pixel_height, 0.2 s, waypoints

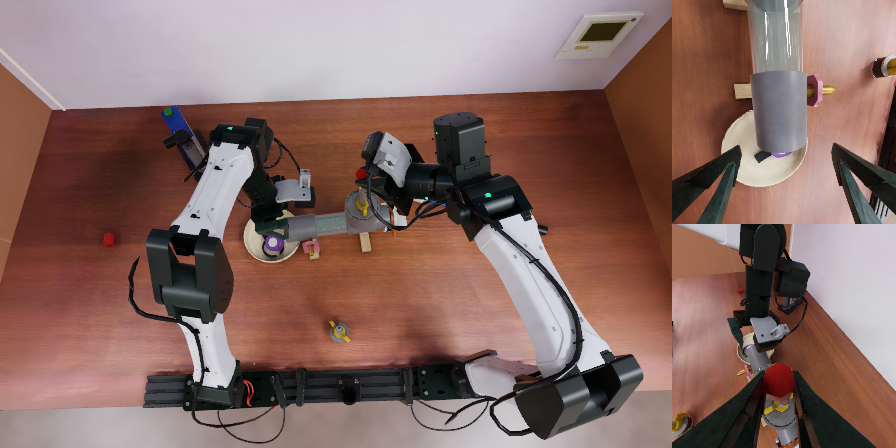R 43 593 310, -79 51 34, 35 -9 93, 23. L -126 783 303, 28 93 -24, 12 -28 -95, 83. Camera 903, -1 94 35, 100 1 0

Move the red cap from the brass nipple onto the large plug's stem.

R366178293491502504488 L281218122501500501501
